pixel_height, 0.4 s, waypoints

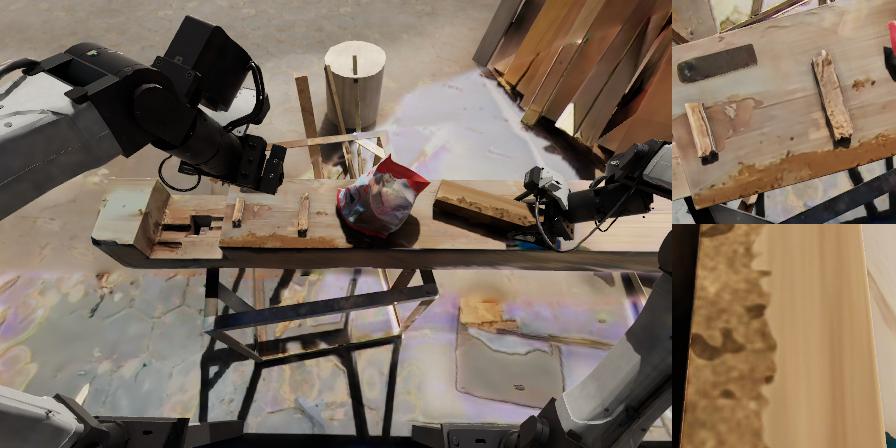R 370 567 344, -62 75 25, 38 1 93, 89. L -139 387 323, 12 90 43, 96 0 -28, 97. Camera 585, -1 86 50, 100 1 0

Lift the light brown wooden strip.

R519217019500501500458 L249171198500501500501
